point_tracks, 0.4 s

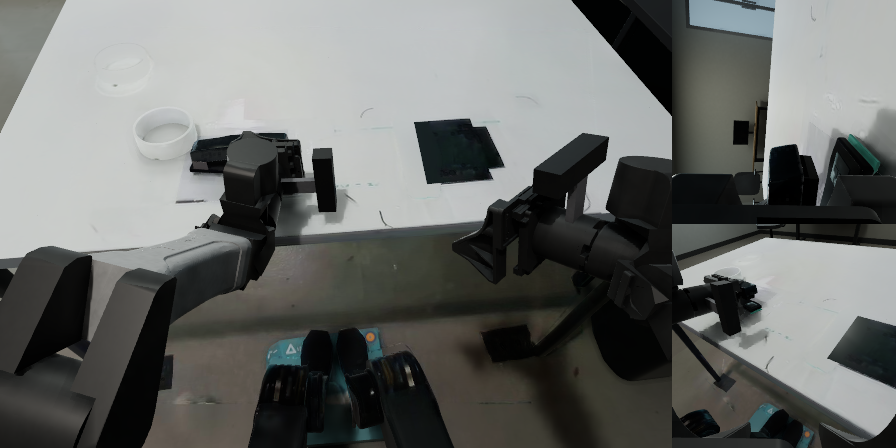R 183 16 558, -62 -31 72, 76 -46 46, 66. L -139 -128 678, 4 -68 74, 7 74 67, 22. Camera 521, 3 -59 -80
0: (571.1, 273.0, 0.472)
1: (456.2, 253.0, 0.539)
2: (496.6, 221.4, 0.578)
10: (230.9, 189.6, 0.590)
11: (250.3, 154.0, 0.692)
12: (244.6, 130.6, 0.664)

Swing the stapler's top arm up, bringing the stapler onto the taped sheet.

0: (572.4, 261.1, 0.470)
1: (457.2, 237.9, 0.535)
2: (499.5, 204.2, 0.570)
10: (230.3, 189.4, 0.587)
11: (250.9, 159.4, 0.698)
12: (240.8, 119.9, 0.648)
